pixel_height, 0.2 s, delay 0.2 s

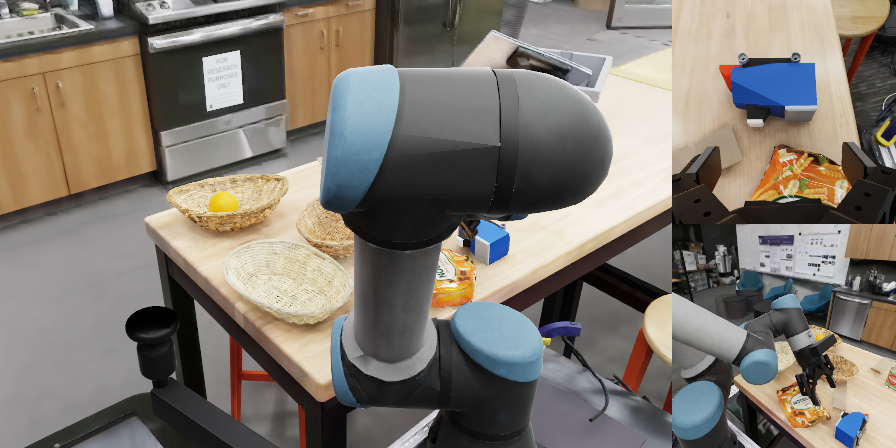R 198 606 1021, 47 81 35, 60 0 -80, 85. Camera 701, 0 51 86, 100 0 0

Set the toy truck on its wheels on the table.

R459231072499501500499
